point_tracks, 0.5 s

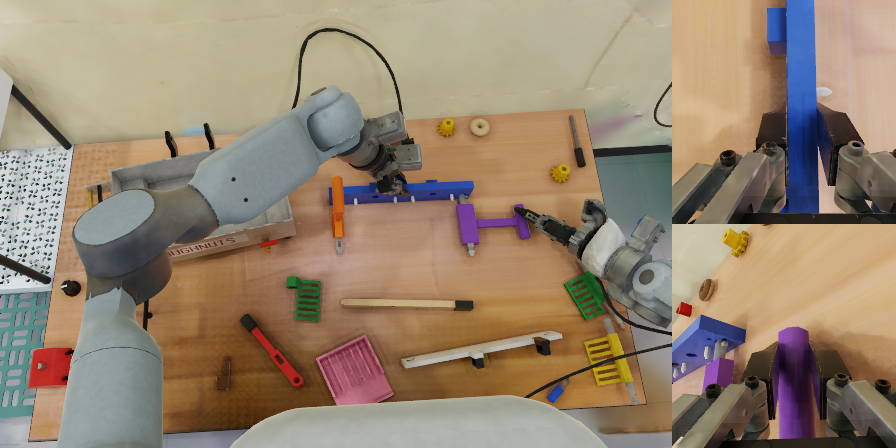R 375 -25 1030, -54 -43 72, 70 23 67, 20. L 140 -69 1028, 50 31 81, 5 92 -38, 16. Camera 965, 0 -38 -92
0: (573.9, 238.9, 0.944)
1: (517.1, 209.3, 1.017)
2: (526.2, 214.3, 1.043)
10: (380.1, 165.9, 0.931)
11: (406.7, 197.9, 1.021)
12: (404.8, 181.9, 1.035)

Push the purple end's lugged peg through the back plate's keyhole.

0: (573.1, 233.4, 0.947)
1: (518.9, 205.6, 1.027)
2: (523.4, 208.1, 1.041)
10: (380.1, 165.8, 0.931)
11: (406.2, 194.3, 1.024)
12: (405.2, 185.4, 1.032)
